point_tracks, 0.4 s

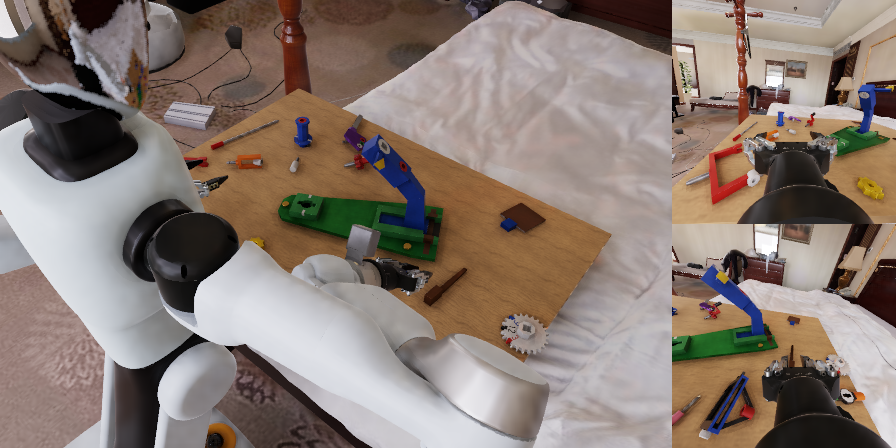R 164 91 1048, 62 0 79, 75 30 -59, 31. L -282 -130 1286, 71 -39 59, 70 42 -57, 101. Camera 1003, 0 -72 -70
0: (388.2, 276.9, 0.954)
1: (411.3, 267.2, 1.063)
2: (433.9, 276.6, 1.033)
10: (169.7, 186.6, 1.216)
11: (230.7, 178.3, 1.252)
12: (200.6, 159.3, 1.321)

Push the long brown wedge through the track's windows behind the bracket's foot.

0: (393.8, 282.1, 0.955)
1: (410.9, 277.8, 1.070)
2: (432.3, 291.5, 1.043)
